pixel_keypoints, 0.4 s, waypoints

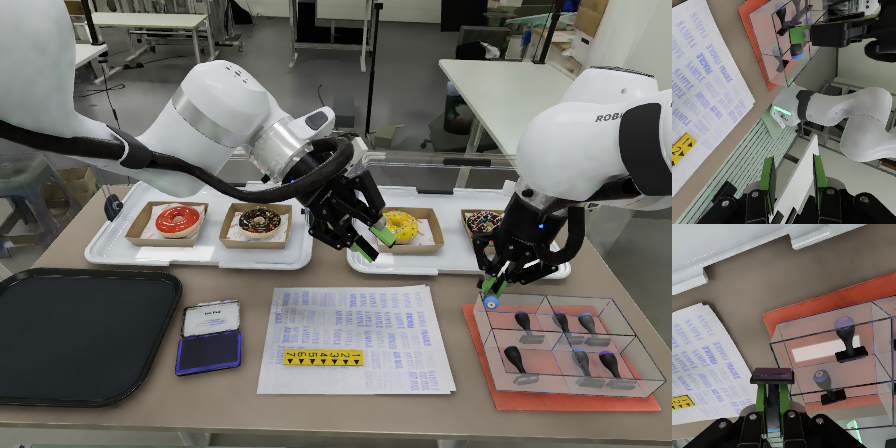R 257 104 630, -21 81 54, 93 34 -15, 13. L 61 31 552, 71 71 -4, 55 -58 -60, 38. Camera 573, 3 -78 -63

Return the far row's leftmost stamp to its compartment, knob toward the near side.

R702518498663600505675604512 L484445500556514496530549502
